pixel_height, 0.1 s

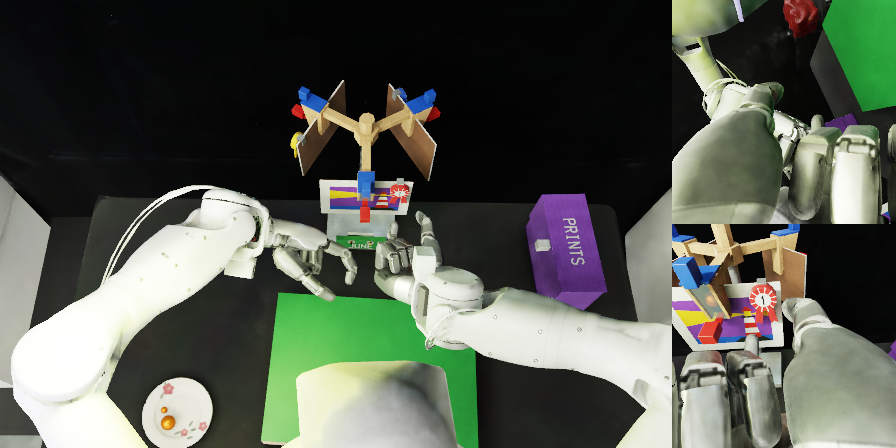R 118 957 482, -7 -6 100, 72 -69 1, 43, tips -51 -72 200, -46 -121 200, -22 -77 99, -1 -79 92, 17 -86 81. L -5 969 362, 52 44 -73, 52 52 68, 47, tips -50 70 198, -49 127 199, -20 76 100, 0 77 94, 19 84 83. Camera 1232, 0 90 45, 100 1 0

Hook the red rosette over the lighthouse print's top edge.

R414224273506482473502t500500500i500500500 L336288263500500500502t500501500m500500500r500500500l500500500
